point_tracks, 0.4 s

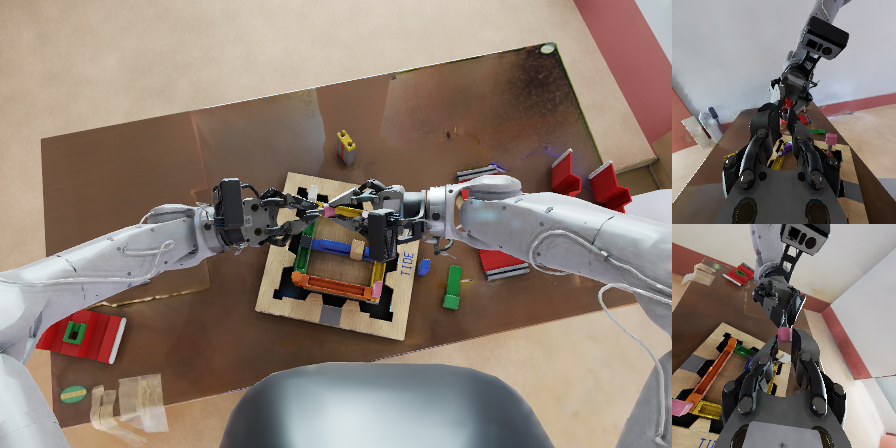R -4 -23 785, -98 -2 21, -3 -97 -23, 18. L -36 -19 774, 96 -18 -21, 15 98 -15, 5. Camera 1005, 0 -28 -96
0: (409.6, 210.6, 0.759)
1: (333.9, 221.2, 0.789)
2: (333.2, 198.1, 0.780)
10: (242.9, 225.6, 0.799)
11: (314.5, 219.9, 0.772)
12: (312.2, 204.0, 0.776)

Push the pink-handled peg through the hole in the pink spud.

0: (409.6, 211.4, 0.759)
1: (333.7, 216.6, 0.787)
2: (333.3, 204.3, 0.782)
10: (243.0, 226.4, 0.799)
11: (315.3, 224.9, 0.771)
12: (311.5, 200.0, 0.777)
